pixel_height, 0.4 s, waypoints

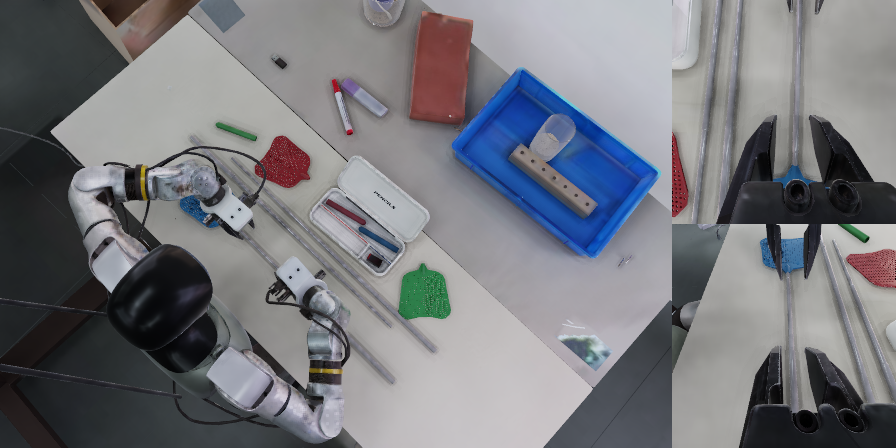R -98 1391 253, -57 60 56, 71 1 71, 19. L -177 1391 337, 45 79 -41, -67 -1 -74, 27. Camera 1431, 1 97 25, 100 -1 0

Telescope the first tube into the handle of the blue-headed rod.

R301290042496501495501 L257245039492502492499
